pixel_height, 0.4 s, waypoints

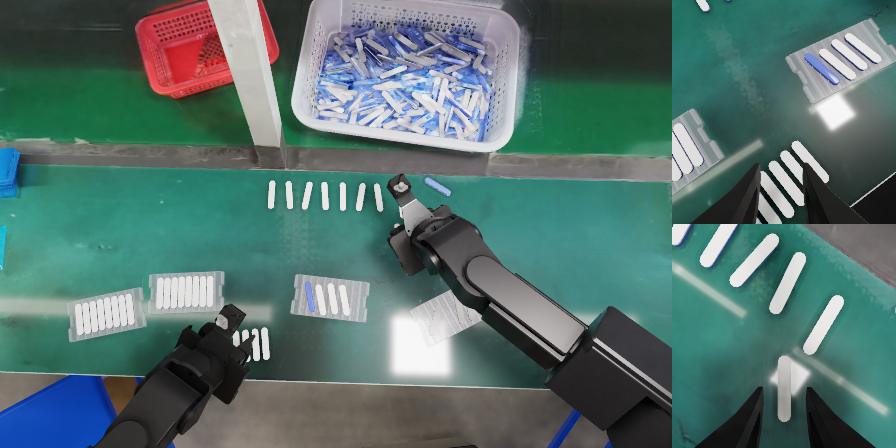R 112 868 233, -22 91 35, 84 0 54, 28. L -141 829 70, 36 77 52, 83 0 -56, 28. Camera 896, 0 96 28, 100 0 0

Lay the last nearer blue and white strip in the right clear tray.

R407237012500500499501 L241336066500500500501
